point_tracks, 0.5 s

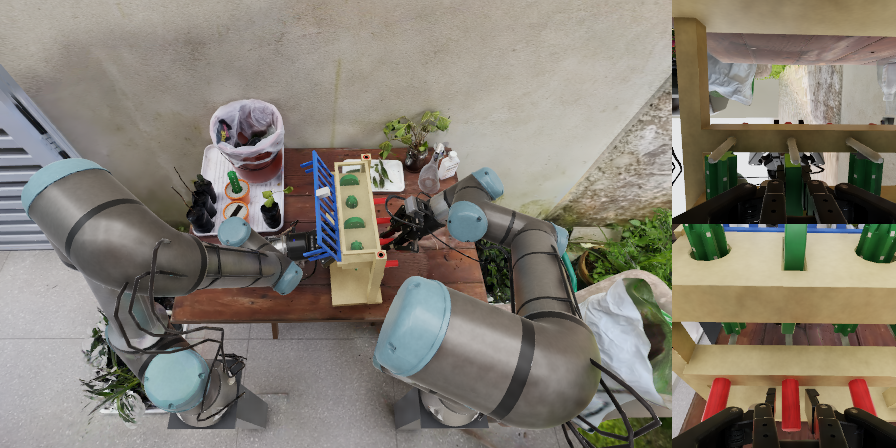R 136 46 1017, -64 44 63, -7 -85 52, 31. L 41 41 992, 99 -13 -4, -9 -85 52, 16. Camera 1036, 0 -52 -85
0: (421.7, 221.4, 0.942)
1: (388.0, 249.6, 1.004)
2: (385.3, 233.1, 1.030)
10: (306.2, 245.8, 0.996)
11: (350.7, 233.9, 1.001)
12: (352.3, 245.8, 0.982)

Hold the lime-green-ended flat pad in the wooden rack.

0: (421.7, 221.4, 0.942)
1: (388.0, 249.6, 1.004)
2: (385.3, 233.2, 1.030)
10: (306.7, 245.9, 0.999)
11: (350.7, 231.8, 1.007)
12: (352.9, 247.9, 0.982)
